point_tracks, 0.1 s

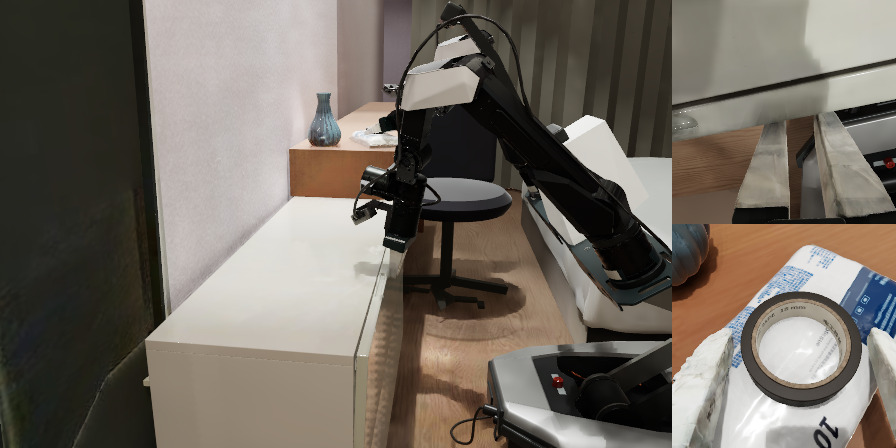R 124 -288 1837, -71 22 67, 63 -22 74, 80. L 120 93 1217, -15 93 34, 36 -27 89, 17. Camera 699, -1 -96 -28
0: (406.6, 117.9, 1.757)
1: (366.4, 132.7, 1.800)
2: (385.2, 129.3, 1.874)
10: (405.5, 214.6, 1.176)
11: (397.1, 266.4, 1.234)
12: (392.1, 272.5, 1.200)

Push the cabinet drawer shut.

0: (409.3, 111.8, 1.746)
1: (368.8, 127.3, 1.789)
2: (387.7, 124.0, 1.863)
10: (413.7, 211.4, 1.170)
11: (404.2, 263.4, 1.228)
12: (399.4, 269.6, 1.193)
